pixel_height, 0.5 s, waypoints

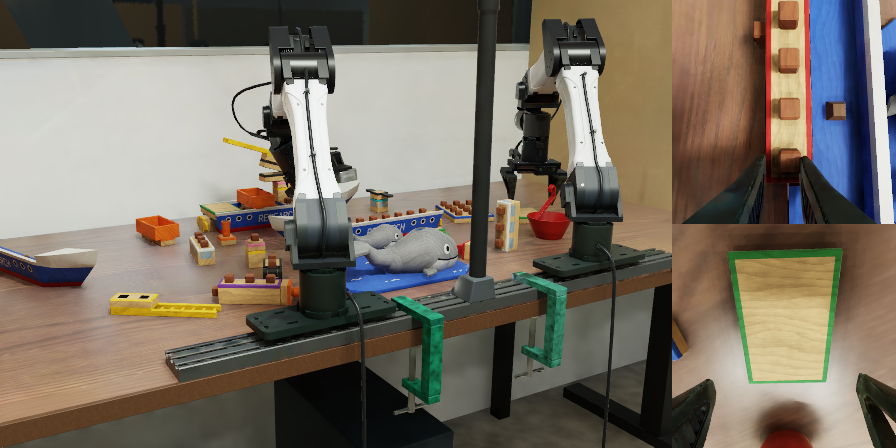R 437 328 1534, 0 100 0, 100 0 4, 87. L -16 333 1363, 45 86 26, 50 0 -87, 22. Camera 379, 0 24 97, 100 0 0

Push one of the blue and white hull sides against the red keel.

R531200049500499500499 L328221046501500501512
